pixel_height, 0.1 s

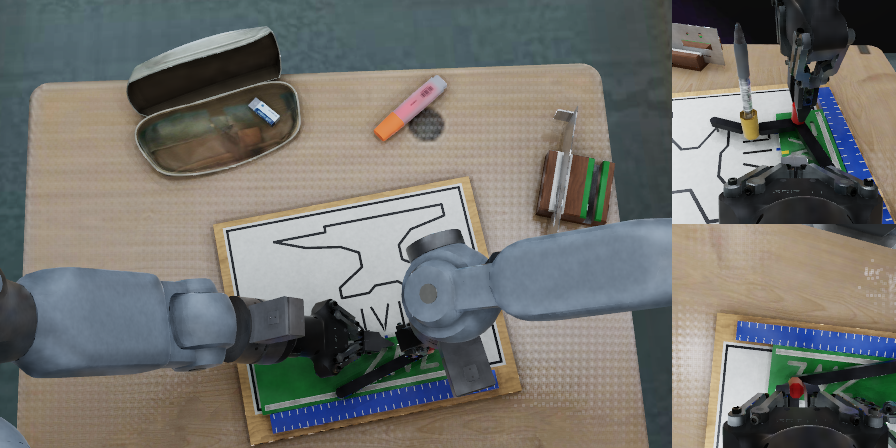R 116 1265 219, 1 100 0, -95 1 -30, 15. L 67 1293 225, 75 66 4, 5 0 -100, 0. Camera 1324, 0 96 29, 100 0 0

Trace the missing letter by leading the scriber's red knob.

R427354059499500500489 L385346026500500502500
